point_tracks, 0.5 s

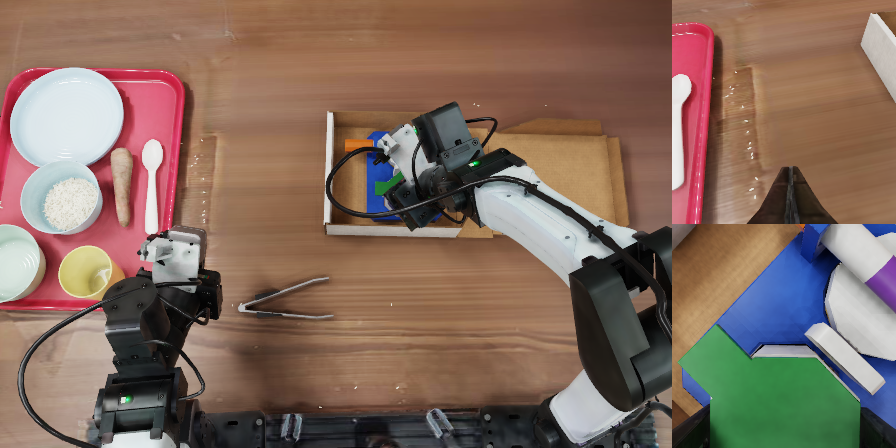R 113 -50 904, -26 0 97, 74 -64 20, 63. L -183 34 805, 16 -67 72, 98 17 -6, 0. Camera 905, -1 -29 -96
0: (444.4, 186.5, 0.788)
1: (390.3, 208.7, 0.896)
2: (429.3, 174.7, 0.913)
10: (169.1, 318.5, 0.719)
11: (208.4, 250.1, 0.804)
12: (194.1, 247.5, 0.806)

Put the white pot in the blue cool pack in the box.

0: (442.4, 188.2, 0.791)
1: (392.4, 207.1, 0.901)
2: (426.0, 177.5, 0.914)
10: (169.1, 318.7, 0.719)
11: (208.5, 250.2, 0.805)
12: (194.2, 247.7, 0.806)
